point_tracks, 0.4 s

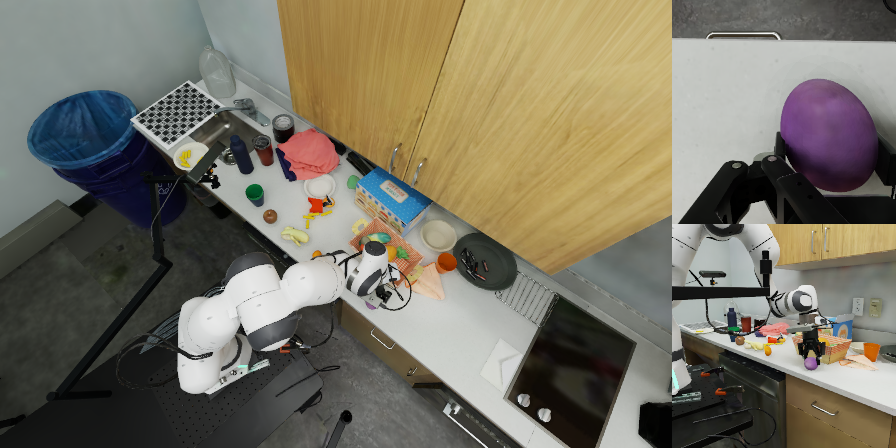R 153 298 1256, 7 66 75, -78 -43 45, 62. Camera 1277, 1 -46 -89
0: (374.8, 282.6, 1.166)
1: (382.6, 303.4, 1.238)
2: (365.6, 292.5, 1.274)

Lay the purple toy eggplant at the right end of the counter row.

0: (374.5, 280.5, 1.152)
1: (385.2, 303.4, 1.218)
2: (362.6, 289.1, 1.266)
